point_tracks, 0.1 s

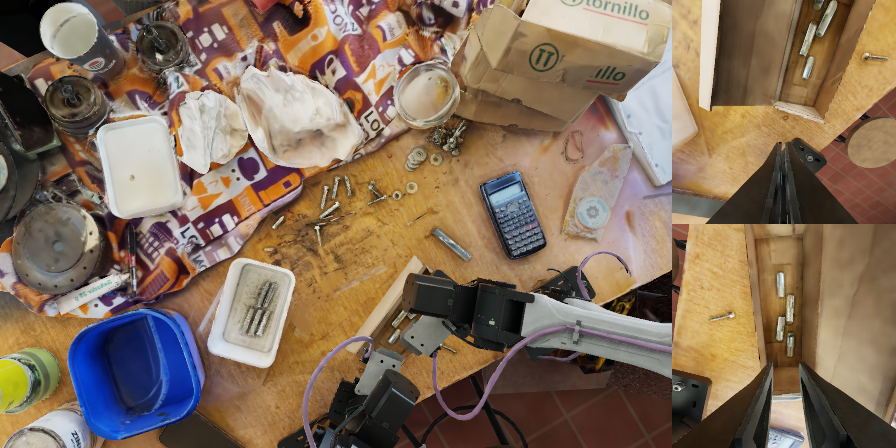R 172 141 854, -16 16 97, -79 -62 -3, 26. L 48 281 836, 5 -11 99, 93 36 0, 3. Camera 948, 0 -4 -100
0: (460.2, 303.7, 0.737)
1: (442.7, 311.4, 0.855)
2: (422.4, 295.5, 0.854)
10: (364.2, 421.3, 0.717)
11: (369.6, 387.7, 0.836)
12: (357.2, 382.9, 0.836)

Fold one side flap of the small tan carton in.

0: (466.9, 300.0, 0.767)
1: (453.4, 317.8, 0.878)
2: (432.0, 302.4, 0.883)
10: (371.0, 420.9, 0.738)
11: (373.7, 382.1, 0.855)
12: (361.2, 379.8, 0.855)
